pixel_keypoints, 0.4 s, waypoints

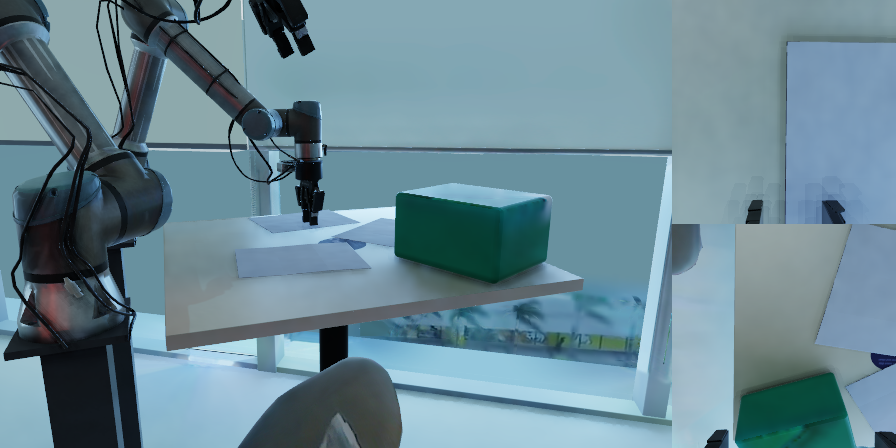R -60 -274 801, 43 79 43, -42 -25 87, 88. L -72 -12 1386, 1 97 23, -48 -19 86, 40. Camera 331, 0 -97 -23

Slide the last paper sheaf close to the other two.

L474434500473496488476499513
